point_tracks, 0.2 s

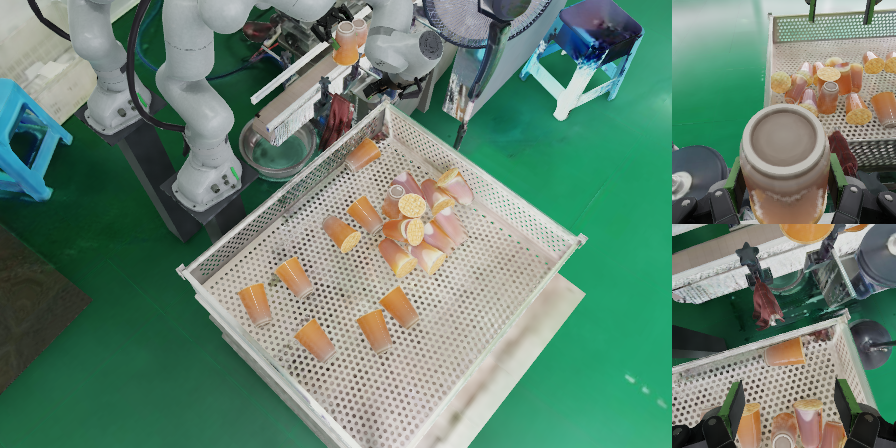R 130 -396 1550, -27 5 96, 85 -45 26, 81. L 33 -583 1677, 62 77 13, -71 63 -33, 72. Camera 1399, 0 -47 -88
0: (395.4, 76.7, 1.434)
1: (365.5, 96.3, 1.536)
2: (394.1, 83.2, 1.563)
10: (322.7, 10.3, 1.661)
11: (336.1, 48.8, 1.662)
12: (356.3, 34.0, 1.692)

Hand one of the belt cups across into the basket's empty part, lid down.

0: (395.6, 76.0, 1.434)
1: (364.6, 94.7, 1.534)
2: (392.5, 81.3, 1.563)
10: (326.7, 15.0, 1.631)
11: (343.6, 51.5, 1.641)
12: (355.2, 43.5, 1.658)
